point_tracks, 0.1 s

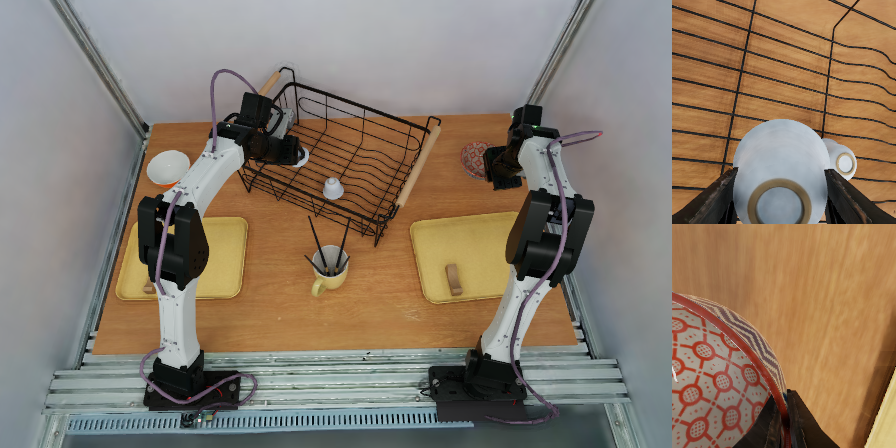R 388 -117 1038, -3 18 98, 14 97 -17, 3. L -105 -173 1020, 45 -2 89, 89 10 -44, 44. Camera 951, -2 -49 -87
0: (510.8, 162.4, 0.920)
1: (488.4, 173.5, 1.040)
2: (490.3, 182.3, 1.036)
10: (264.8, 146.9, 0.913)
11: (304.9, 154.5, 1.006)
12: (283.2, 153.9, 1.034)

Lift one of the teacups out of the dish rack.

0: (512.1, 170.5, 0.876)
1: (485.9, 181.2, 0.996)
2: (488.7, 188.9, 0.993)
10: (263.8, 144.6, 0.869)
11: (311.9, 143.4, 0.942)
12: (296.7, 144.1, 0.974)
